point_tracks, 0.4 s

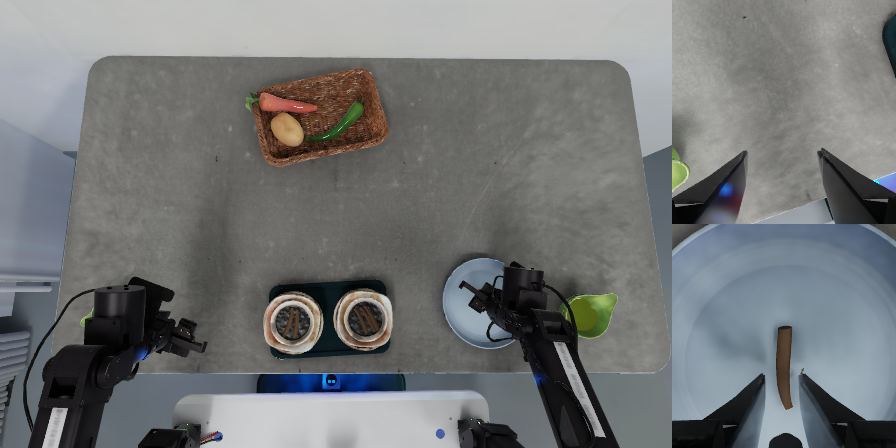R 329 172 809, 8 4 100, 82 57 -9, 20. L -293 179 684, 5 1 100, 94 34 -5, 44. Camera 853, 1 -18 -98
0: (506.5, 312.9, 0.690)
1: (478.1, 296.9, 0.811)
2: (493.7, 307.6, 0.807)
10: (140.6, 340.1, 0.565)
11: (194.1, 326.5, 0.683)
12: (162.3, 314.4, 0.686)

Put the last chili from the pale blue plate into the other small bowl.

0: (502.8, 311.8, 0.705)
1: (475.6, 295.8, 0.826)
2: (490.7, 306.2, 0.823)
10: (140.6, 340.0, 0.564)
11: (194.1, 326.5, 0.683)
12: (162.2, 314.3, 0.686)
